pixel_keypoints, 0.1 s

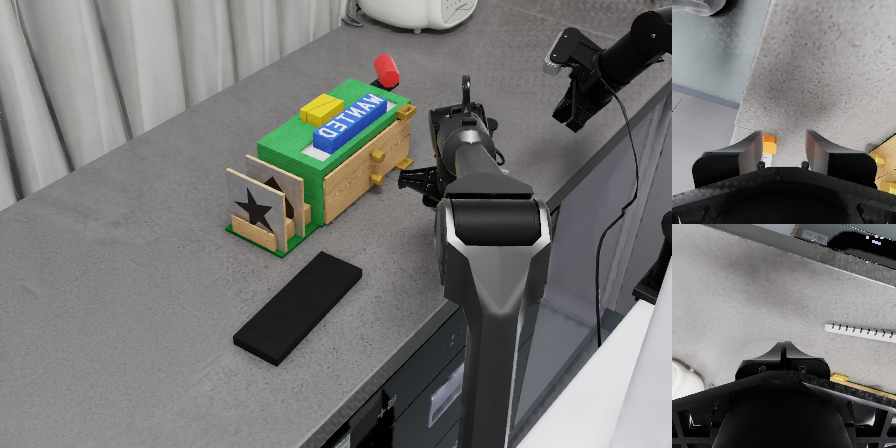R 355 -174 1319, -36 38 85, -46 72 -52, 0. L 174 -19 1182, 14 42 89, -96 -17 23, 42. Camera 806, 0 -78 -63

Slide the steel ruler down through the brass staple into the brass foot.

R771278501724337500721349499 L617423495594479496641490496
